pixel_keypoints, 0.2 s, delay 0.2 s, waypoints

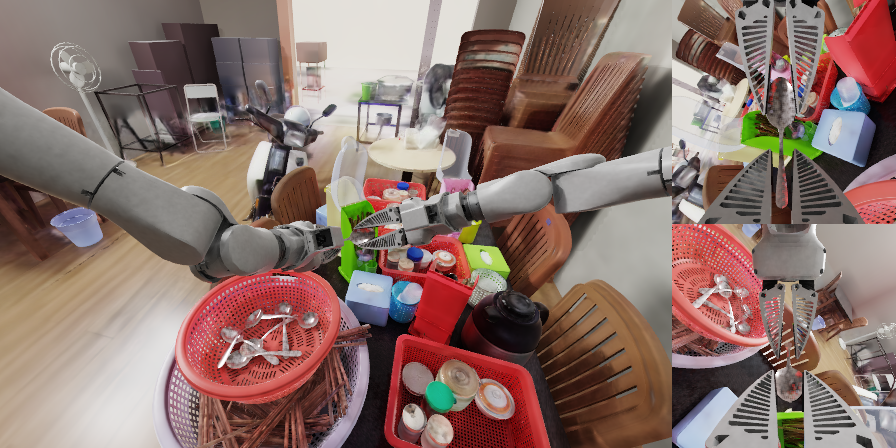R 65 28 657, -76 24 61, -22 -97 11, 35. L -4 47 676, 43 2 90, 21 97 -12, 25. Base. Camera 746, 1 -81 -58

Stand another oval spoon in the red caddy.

R579494488534520492532507486 L468533454496545461491513463 B500500501
